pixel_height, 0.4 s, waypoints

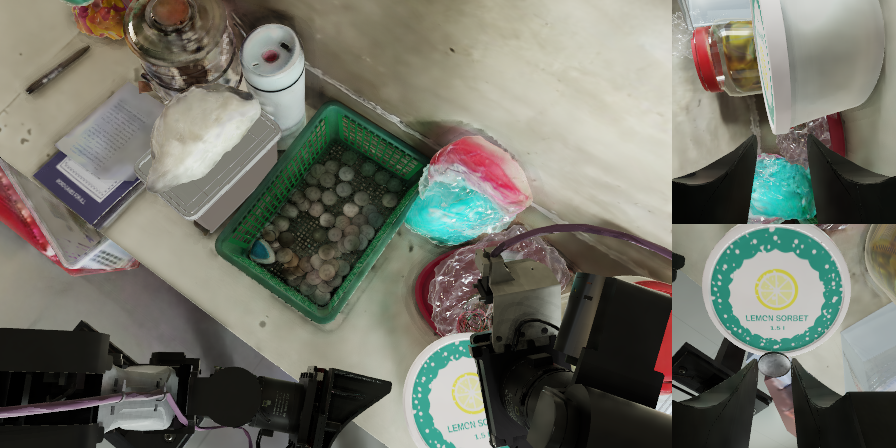R 163 582 -7, -5 97 25, 98 1 17, 24. L 43 694 5, 96 21 -18, -21 98 3, 37. Camera 795, -1 95 30, 100 1 0

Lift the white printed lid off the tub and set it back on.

R502403213500500500497 L404395094500500500499
